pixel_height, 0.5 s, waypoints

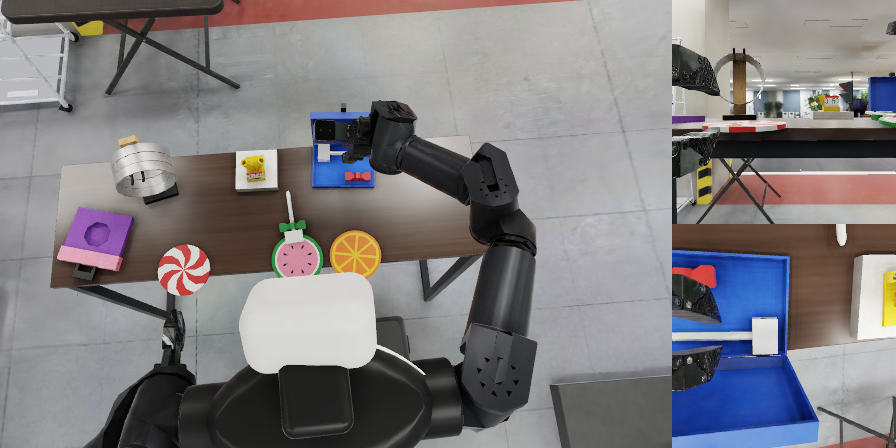R 9 1198 576, -28 93 24, 0 -25 97, 24. L -404 1226 152, 1 0 100, 0 100 0, 34. Camera 1269, -1 95 30, 100 1 0

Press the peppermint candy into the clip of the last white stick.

R343151054500500501499 L179309022500500500501
